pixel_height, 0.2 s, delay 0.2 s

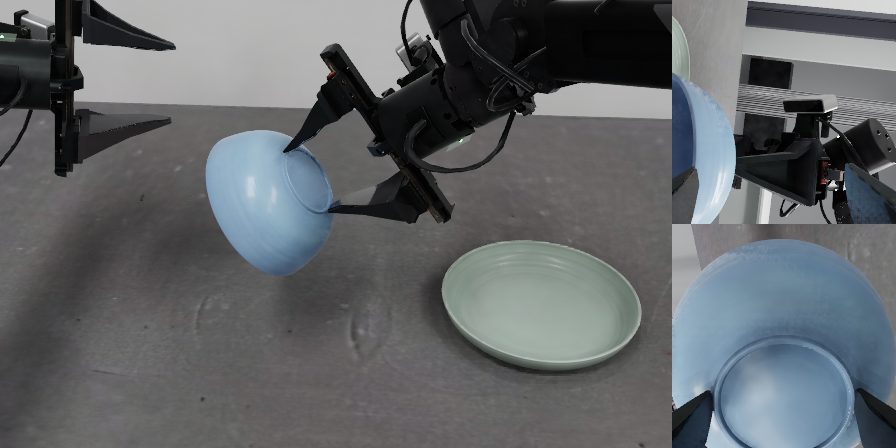R -16 386 648, -76 60 23, 57 80 -20, 61. L -151 321 691, 97 17 20, 15 -98 11, 61. Camera 592, 0 56 83, 100 0 0

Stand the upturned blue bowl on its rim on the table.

R291215170489501463486 L100105250491498543501
